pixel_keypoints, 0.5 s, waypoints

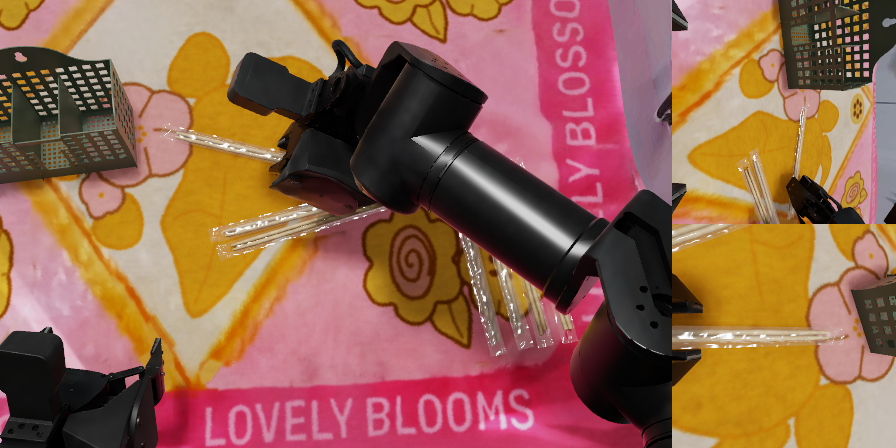R -58 -79 998, -46 15 87, 25 -92 29, 26. L -235 113 863, 10 -58 81, 99 9 -6, 105. Camera 952, 0 -29 -96

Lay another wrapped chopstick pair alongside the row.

R499360502452408506457385498
